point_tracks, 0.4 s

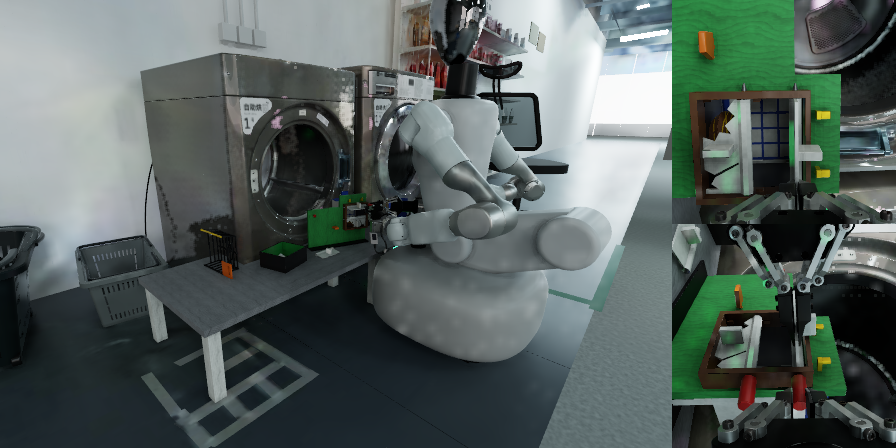R 156 -82 1498, -99 -5 14, 1 -96 -28, 14. L 123 -68 1455, -34 -32 89, 3 -94 -33, 3. Camera 758, 1 -96 -29
0: (400.5, 206.2, 1.482)
1: (372.0, 208.8, 1.503)
2: (372.4, 201.1, 1.493)
10: (378.2, 216.2, 1.348)
11: (365.6, 205.0, 1.451)
12: (365.3, 210.3, 1.459)

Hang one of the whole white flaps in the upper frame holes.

0: (400.2, 206.2, 1.481)
1: (371.7, 211.4, 1.505)
2: (372.2, 198.6, 1.489)
10: (378.2, 216.0, 1.348)
11: (365.8, 201.7, 1.446)
12: (365.1, 213.2, 1.463)
